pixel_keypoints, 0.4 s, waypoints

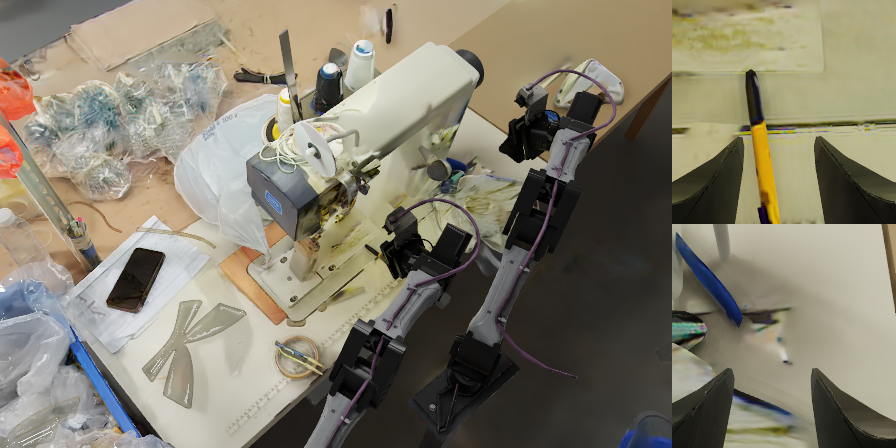R 398 -187 1456, -54 -28 79, 78 -52 35, 44. L 119 59 1408, -55 -37 75, 76 -59 27, 40. Camera 1255, 0 -55 -84

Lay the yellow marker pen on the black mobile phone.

R714393500662390499683368501 L585577506558534506540555506
